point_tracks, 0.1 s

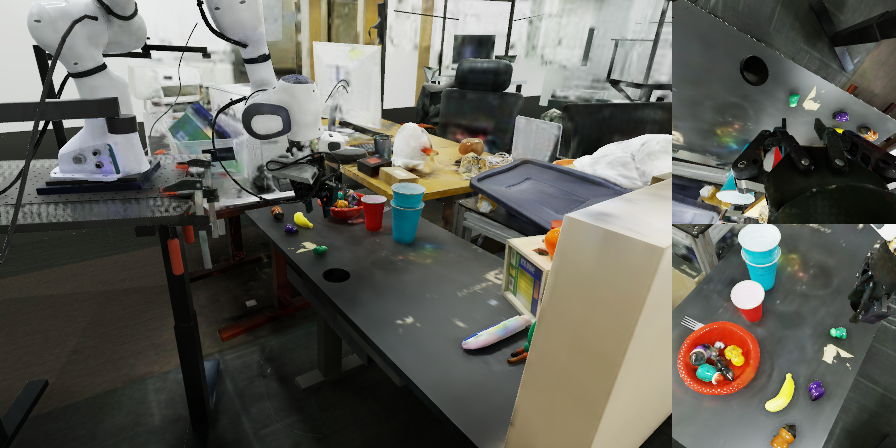R -47 -32 1117, 11 82 56, -83 -24 51, 53. Camera 548, 1 -91 -40
0: (311.9, 171.2, 1.051)
1: (329.6, 215.0, 1.099)
2: (307.3, 208.9, 1.136)

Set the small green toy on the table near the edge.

done
